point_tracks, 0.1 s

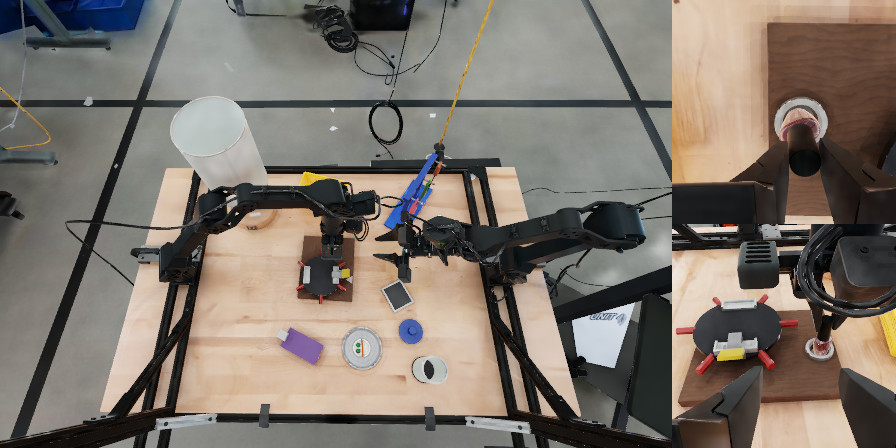R 113 62 849, -89 7 45, 12 -91 40, 39. L -9 39 934, 1 41 91, -4 91 -41, 14. Camera 932, -1 -41 -91
0: (424.2, 245.4, 0.796)
1: (377.7, 258.0, 0.837)
2: (379.2, 237.2, 0.861)
10: (331.8, 219.9, 0.825)
11: (332.5, 242.8, 0.927)
12: (333.0, 231.9, 0.941)

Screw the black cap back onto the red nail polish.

0: (424.2, 245.4, 0.796)
1: (377.7, 258.2, 0.837)
2: (379.3, 237.1, 0.861)
10: (331.8, 219.8, 0.821)
11: (332.3, 240.2, 0.926)
12: (332.6, 233.8, 0.934)
